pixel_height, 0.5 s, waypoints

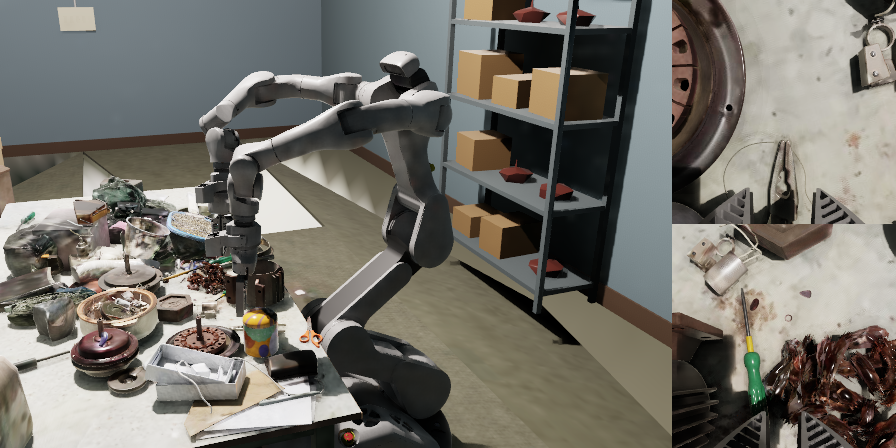R -338 746 1801, 0 96 -28, -81 17 56, 17. L -250 795 1531, -7 100 -3, -2 2 100, 36. Base. Camera 859, 0 34 94, 100 0 0

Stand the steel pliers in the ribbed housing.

R218276070517483500499 L241308064500500500499 B500500500
